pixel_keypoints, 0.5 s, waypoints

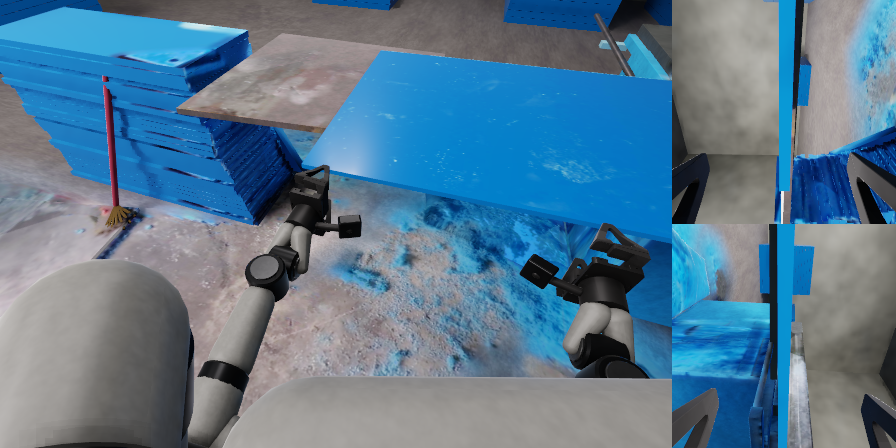R 442 40 570, 38 -67 64, -2 -70 -72, 89. L -22 -78 695, 37 -68 63, 2 69 73, 89. Base. Camera 449, 0 -68 -73

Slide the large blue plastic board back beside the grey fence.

done
